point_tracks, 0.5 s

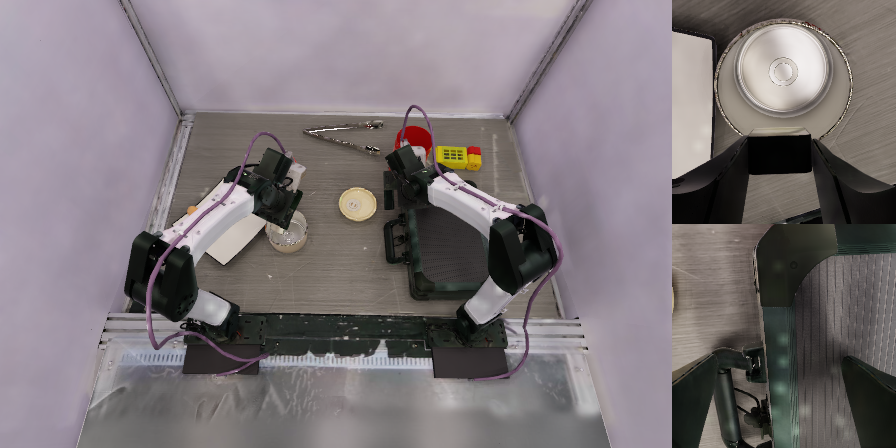R 208 -60 1028, 15 -7 99, 99 -4 -15, 87. L -146 -11 972, 16 12 98, 90 40 -20, 40. Camera 981, 1 -47 -88
0: (413.2, 203.2, 0.910)
1: (391.3, 203.4, 1.037)
2: (430.7, 201.6, 1.020)
10: (264.2, 212.6, 0.855)
11: (290.3, 224.2, 0.966)
12: (270.6, 215.2, 0.978)

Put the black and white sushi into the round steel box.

0: (419.7, 190.9, 0.836)
1: (394.3, 194.6, 0.962)
2: (436.7, 192.3, 0.948)
10: (273.3, 217.6, 0.915)
11: (296.4, 216.2, 1.027)
12: (286.9, 211.9, 1.033)
